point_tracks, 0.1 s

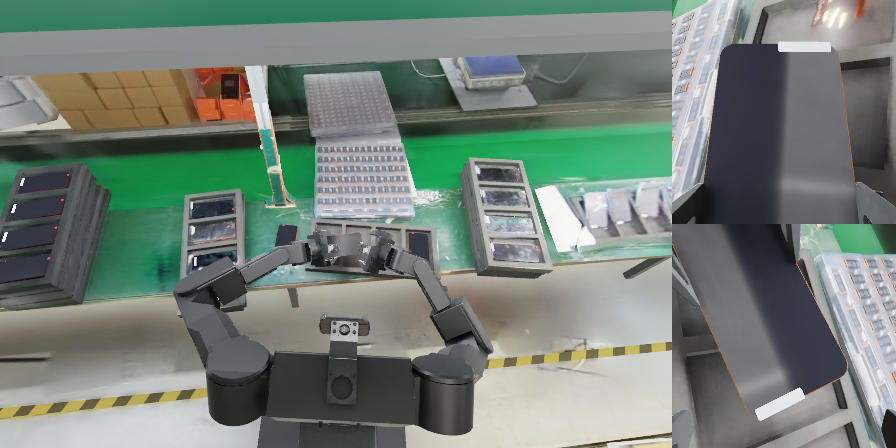R 101 80 1187, -55 -18 82, 31 -95 0, 94. L -6 79 1224, 69 -8 72, 13 99 -2, 74. Camera 1198, 2 -53 -85
0: (389.9, 256.8, 1.089)
1: (360.7, 263.8, 1.187)
2: (371.3, 231.7, 1.187)
10: (308.5, 251.2, 1.138)
11: (336.1, 259.8, 1.223)
12: (332.5, 233.2, 1.225)

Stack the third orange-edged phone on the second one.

0: (399.0, 260.5, 1.100)
1: (369.7, 262.3, 1.200)
2: (385.6, 236.7, 1.206)
10: (301.4, 255.7, 1.135)
11: (327.9, 254.3, 1.225)
12: (322.5, 240.2, 1.229)
